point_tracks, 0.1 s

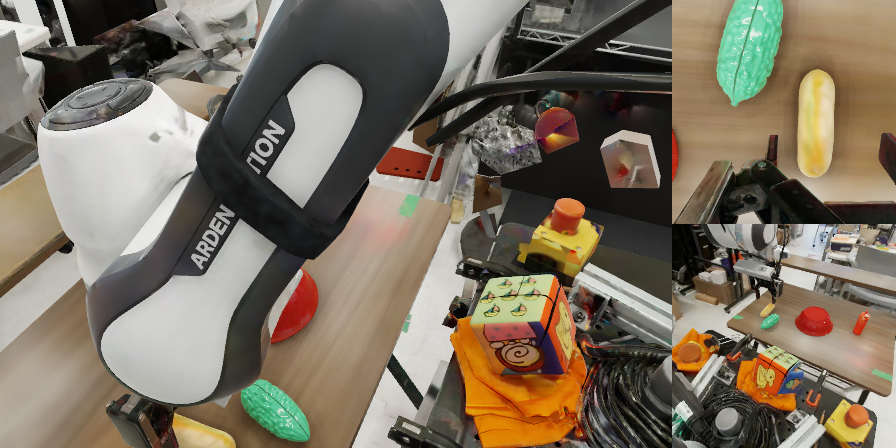R -149 189 559, 0 77 64, -34 60 -72, 72. Camera 570, 0 -77 -64
0: (165.5, 335.0, 0.483)
1: (211.5, 374.9, 0.593)
2: (162.4, 452.1, 0.526)

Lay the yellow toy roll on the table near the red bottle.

0: (167.6, 335.1, 0.486)
1: (213.0, 374.6, 0.596)
2: (164.7, 451.4, 0.529)
